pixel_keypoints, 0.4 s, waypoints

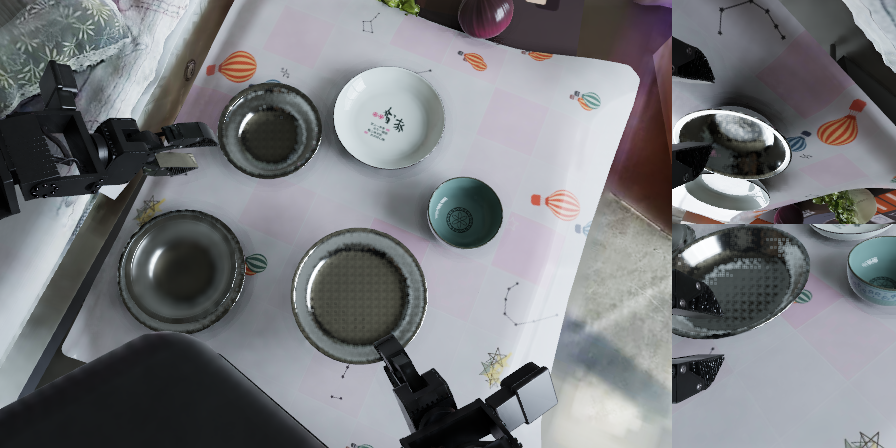R 71 176 802, -25 -27 93, 36 86 35, 7. L -199 -110 885, 64 -12 76, 63 -49 -61, 23. Camera 902, 0 -26 -97

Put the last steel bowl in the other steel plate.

R636860475592766480597784477 L294393500375376498358403502
